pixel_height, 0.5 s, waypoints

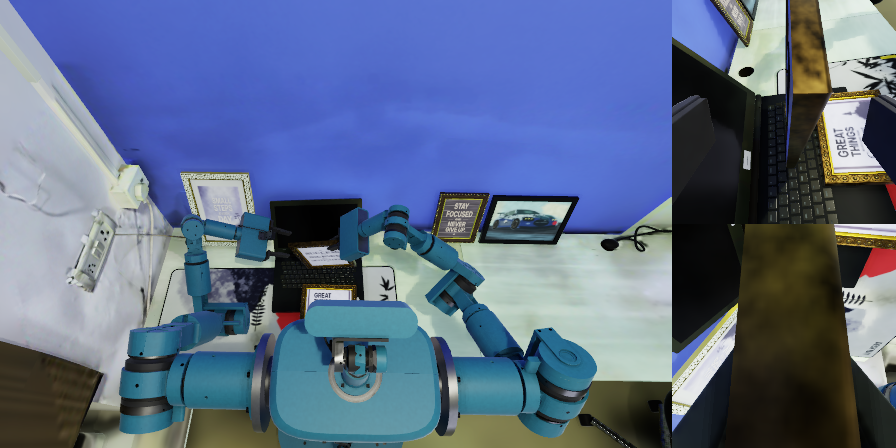R -7 1024 555, -59 80 11, -2 13 -99, 15. L -159 1044 569, 87 48 4, -3 12 -99, 71. Camera 1328, 0 85 53, 100 -1 0

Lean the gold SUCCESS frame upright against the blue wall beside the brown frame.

R376235310486493503485 L284269232433470490501
